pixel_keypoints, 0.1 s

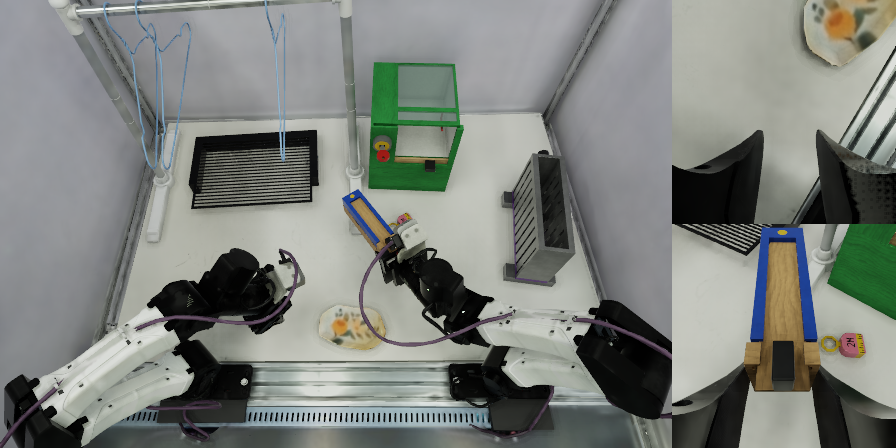R 113 51 939, -47 -63 61, 86 -49 16, 46. L -122 175 910, 60 12 79, 47 75 -46, 43. Camera 980, -4 -50 -87

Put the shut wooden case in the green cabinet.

R588595472558523470568518461 L396629500449647498434605502
